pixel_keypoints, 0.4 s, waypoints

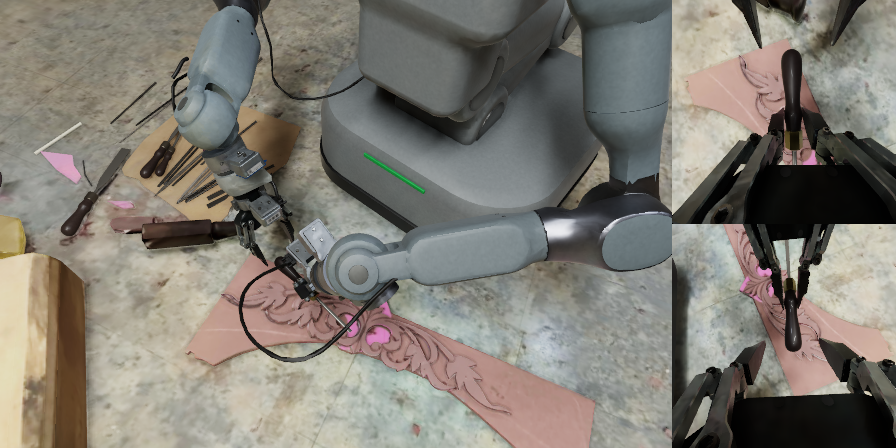R -114 56 928, 33 78 53, -72 57 -39, 69. L -68 118 928, -34 20 92, 72 -57 39, 22. Camera 951, 0 -57 -82

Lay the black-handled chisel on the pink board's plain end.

R407440469457490479409544463 L485580500470583495462593505
